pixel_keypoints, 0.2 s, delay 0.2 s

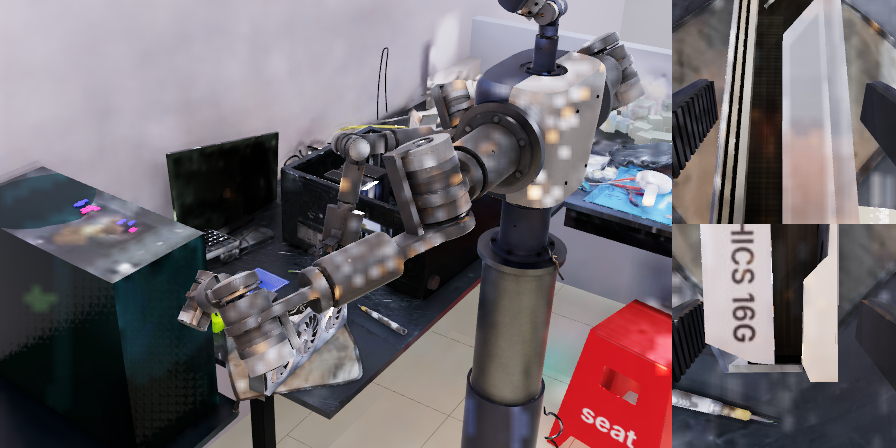R -14 150 2053, -19 97 18, -85 -25 47, 73. L -116 233 1894, 35 38 86, 85 25 -46, 73. Camera 1222, 0 -88 -48

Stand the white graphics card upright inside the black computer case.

R501531488510613487473595489 L424634500466669499429648501
